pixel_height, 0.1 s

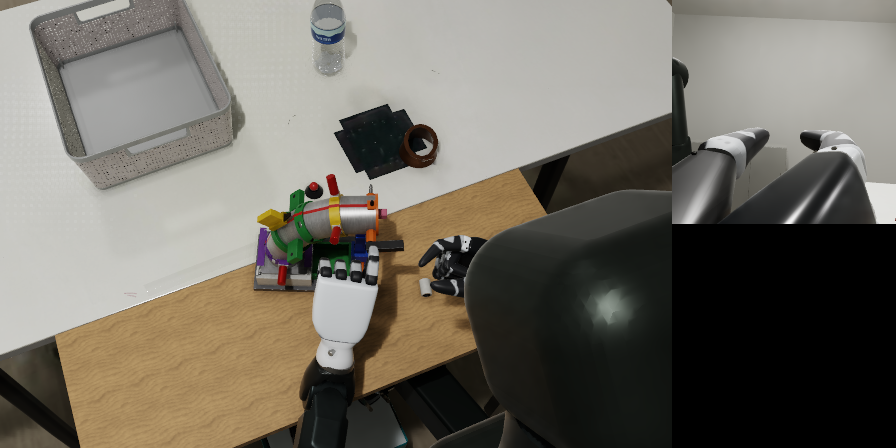R 116 821 374, -81 -43 -39, -41 -6 91, 24, tips -21 53 216, -14 93 210, -21 60 145, -42 70 137, -64 81 133. L 56 934 466, 49 -1 87, -4 -100 1, 11, tips 25 102 182, 18 136 181, 26 99 132, 45 106 120, 66 117 112. Camera 1107, 0 88 48, 100 0 0

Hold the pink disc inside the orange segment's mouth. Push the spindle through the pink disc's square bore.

R426287278517493496509t500500500i500500500 L374250172500500500489t500500500i500500500
